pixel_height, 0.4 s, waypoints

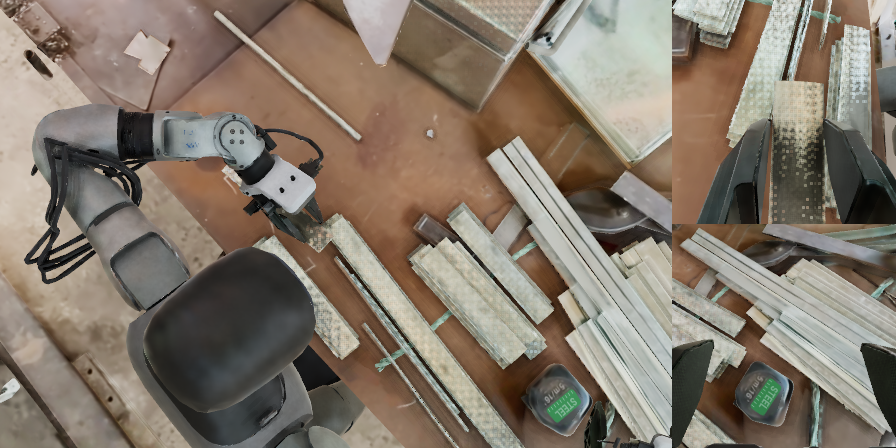R 336 869 -81, 24 60 76, 94 4 -33, 82. L -38 1000 164, 56 59 -59, -67 -10 -74, 30. Camera 1090, 0 99 17, 100 0 0

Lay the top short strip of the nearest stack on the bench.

R636424221500500500501 L241201066520516504488
